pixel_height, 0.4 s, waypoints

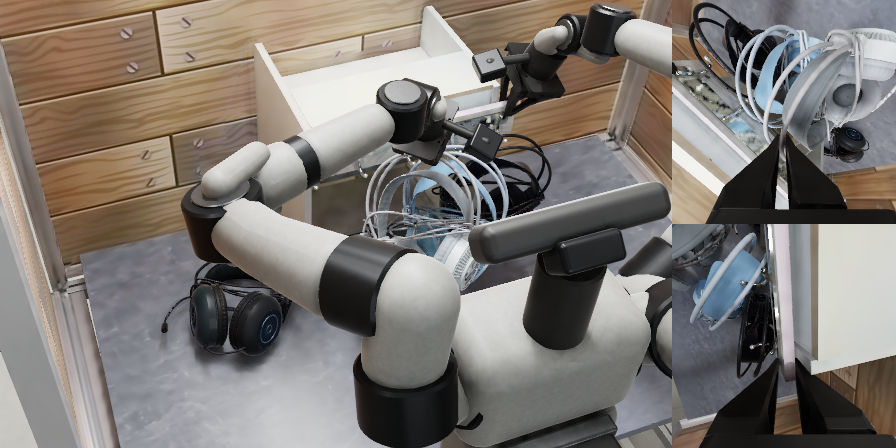R 278 861 1130, -33 93 15, -28 -24 93, 19. L 138 864 1010, 12 93 34, -42 36 -83, 7. Camera 1235, 0 71 71, 100 0 0

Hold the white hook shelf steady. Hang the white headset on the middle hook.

R508106374500500500490 L421161360504506498493
